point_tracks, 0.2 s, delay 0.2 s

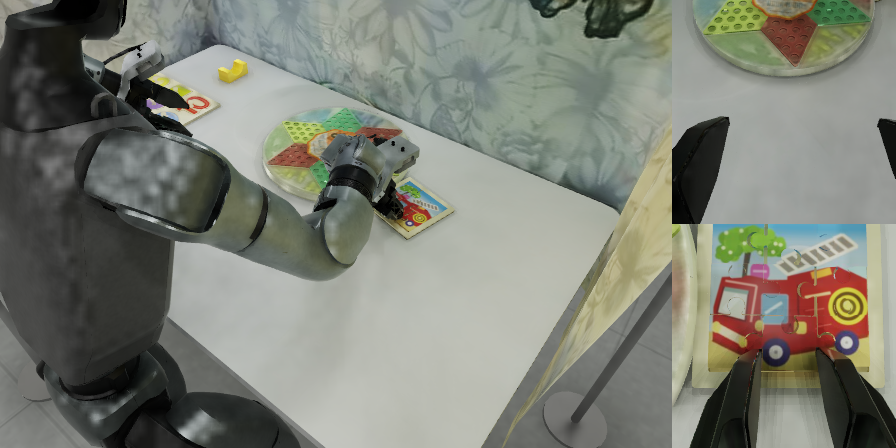R 88 -22 831, 44 36 82, 61 55 -57, 28. L -242 -167 822, 79 29 55, 25 67 -70, 81. Camera 579, 0 -72 -70
0: (360.6, 177.4, 0.732)
1: (380.7, 202.4, 0.844)
2: (400.7, 218.1, 0.817)
10: (106.2, 86.6, 0.756)
11: (185.1, 136.5, 0.786)
12: (182.7, 103.2, 0.857)

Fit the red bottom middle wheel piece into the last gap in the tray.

0: (362.1, 177.6, 0.731)
1: (378.5, 200.3, 0.848)
2: (404.8, 221.2, 0.812)
10: (106.1, 86.7, 0.756)
11: (185.1, 136.7, 0.786)
12: (182.6, 103.3, 0.858)
